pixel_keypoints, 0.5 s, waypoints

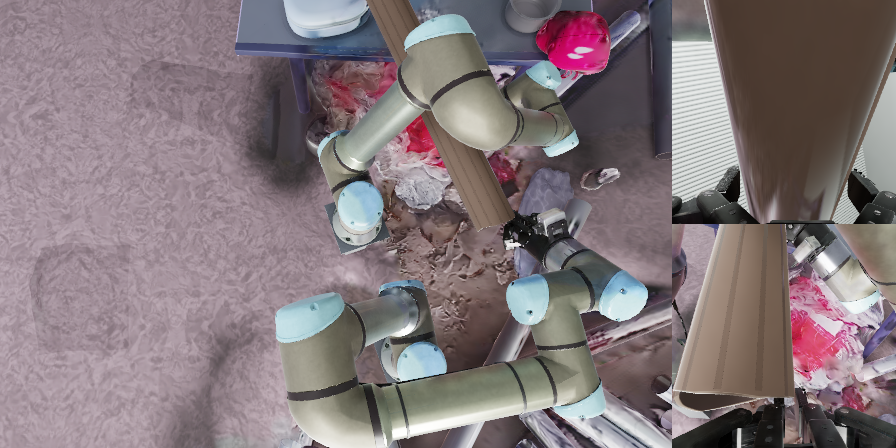R 402 -15 901, -17 -44 88, 92 -39 -2, 11. L 209 -389 956, -87 -28 -42, 49 -31 -81, 87. Camera 1661, 0 -18 -98

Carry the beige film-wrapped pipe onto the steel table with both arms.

R679542553652504547661501547 L637306546620251556592282546
